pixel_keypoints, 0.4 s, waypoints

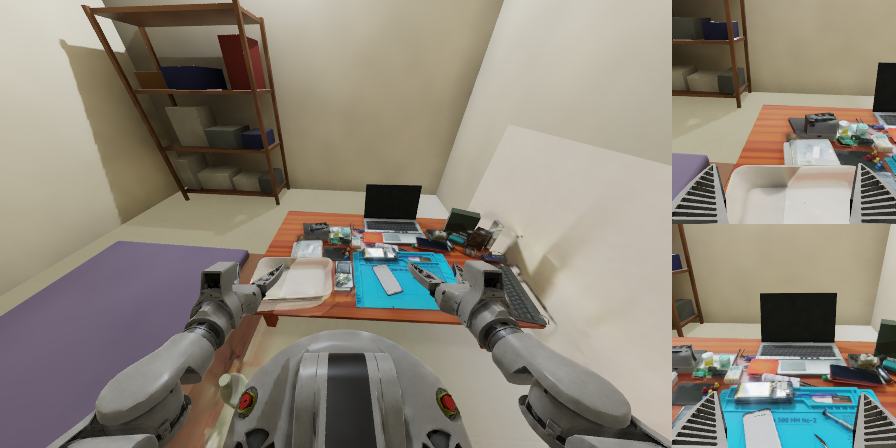R 279 123 544, 2 -26 97, 100 3 -1, 119. L -221 127 548, 1 -25 97, 100 0 -1, 119. Base. Camera 689, 0 -81 -59

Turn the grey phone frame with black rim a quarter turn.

R623602512574567513621568512 B502501500
